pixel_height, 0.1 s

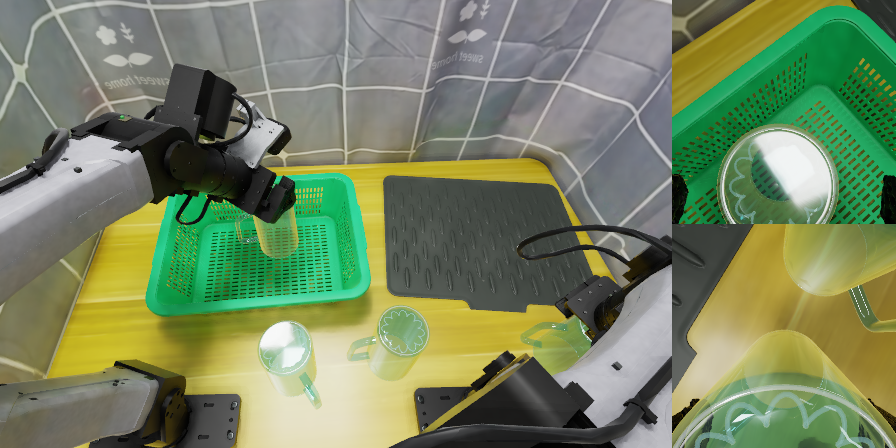R 381 485 162, 30 94 14, 49 -3 -87, 71. L -101 419 372, 35 79 51, 83 0 -56, 93. Camera 592, 2 81 59, 100 -2 0

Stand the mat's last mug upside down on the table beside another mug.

R595332106502498501494 L267188173500500500501
